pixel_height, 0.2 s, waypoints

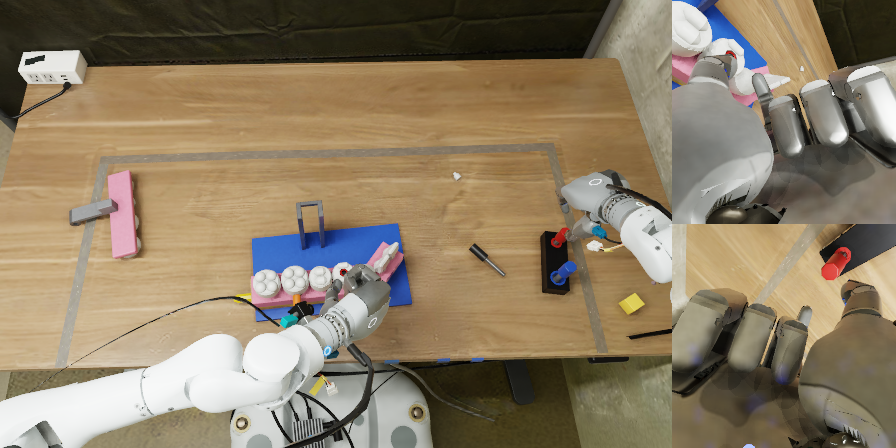R 434 908 426, 26 97 -1, -6 0 -100, 37, tips -66 -141 228, -62 -188 229, -31 -146 129, -10 -149 126, 9 -156 117. L 20 895 307, -24 50 83, 95 -3 30, 20, tips -49 150 216, -48 178 218, -20 149 122, 1 151 118, 20 157 110. Camera 1036, 0 91 42, 100 0 0

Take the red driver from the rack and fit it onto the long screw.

R568225113500500500502t500500500i500501500r500500500 L348278144501500500503t500501500i500500500
